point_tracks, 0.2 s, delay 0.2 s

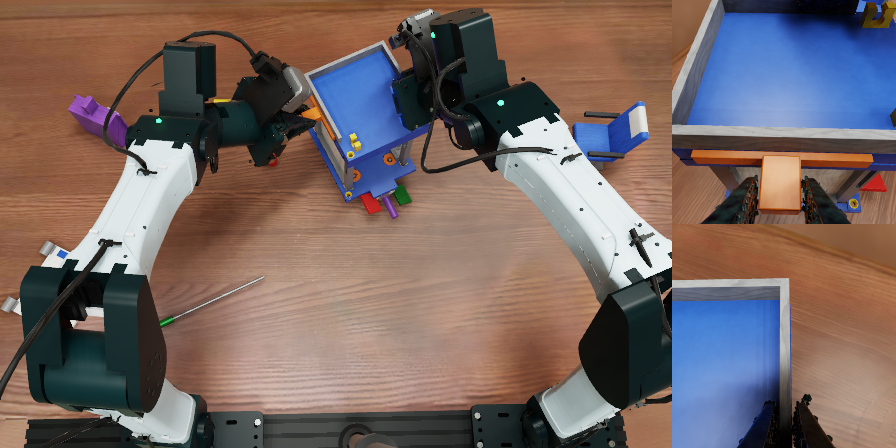R 100 -196 790, -31 -37 88, 90 -42 14, 5. L -43 -148 791, 77 -19 61, 44 85 -29, 18. Camera 899, 0 -33 -95
0: (449.9, 97.3, 0.685)
1: (400.0, 85.7, 0.788)
2: (416.0, 78.7, 0.792)
10: (228.5, 124.6, 0.718)
11: (311.1, 127.8, 0.785)
12: (299.4, 106.0, 0.796)

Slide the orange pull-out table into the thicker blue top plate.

0: (450.0, 97.0, 0.685)
1: (401.1, 84.7, 0.789)
2: (415.4, 78.5, 0.792)
10: (228.8, 124.2, 0.719)
11: (311.4, 127.2, 0.786)
12: (299.8, 105.6, 0.797)
